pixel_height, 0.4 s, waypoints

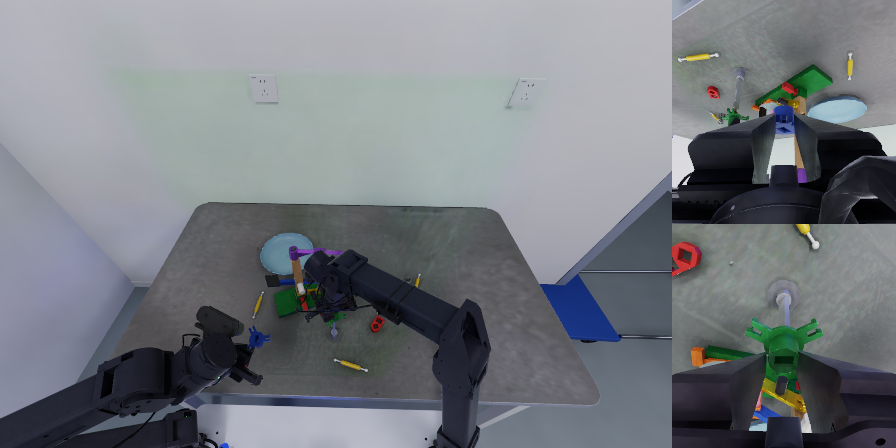R -7 704 359, -10 98 14, -83 0 -55, 22. L -195 630 231, 30 77 57, -89 1 46, 14. Camera 849, 0 71 70, 100 0 0

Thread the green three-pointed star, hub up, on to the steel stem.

R333313137499500499478 L248349219500500500486
